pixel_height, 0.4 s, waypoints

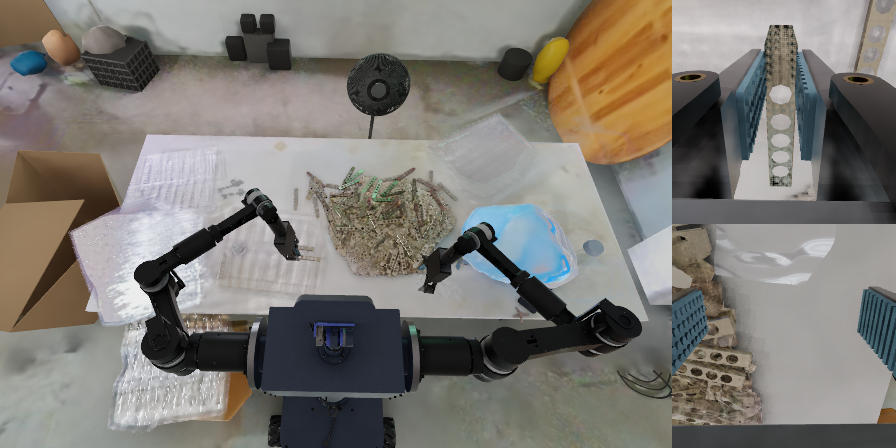R 343 1292 457, -17 98 2, -7 1 -100, 76. L -142 1308 559, 18 98 -1, 11 -1 99, 15. Camera 1381, 1 88 47, 100 -1 0

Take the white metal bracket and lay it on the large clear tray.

R450284079500512501508 L290256031499500499496
